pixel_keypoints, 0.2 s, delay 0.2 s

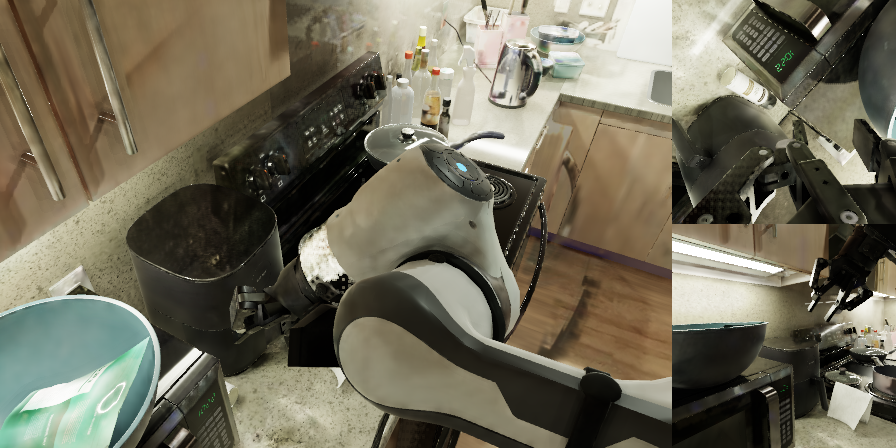R -99 136 612, -58 53 62, -79 -19 -58, 40. Camera 923, 0 -77 -64

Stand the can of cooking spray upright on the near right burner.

R500611727469661697443680698
